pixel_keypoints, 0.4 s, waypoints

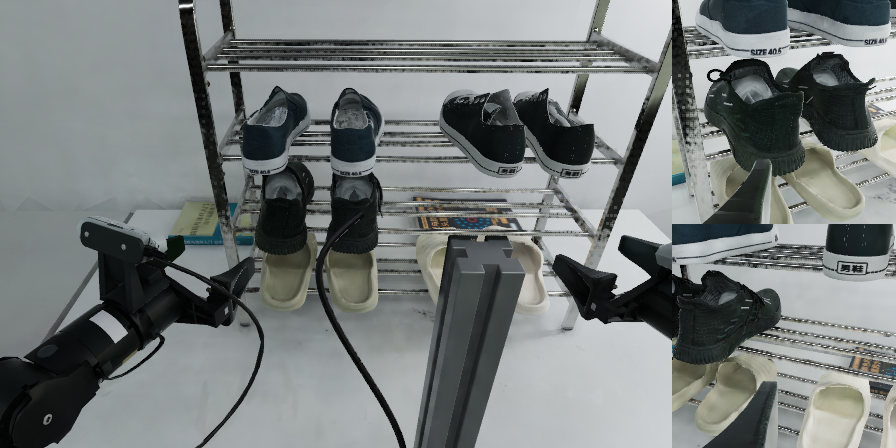R 301 35 524, -36 -47 81, 93 -20 30, 93. L -145 38 519, 43 -45 78, 90 24 -36, 93. Camera 678, 0 -83 -56

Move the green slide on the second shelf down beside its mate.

done
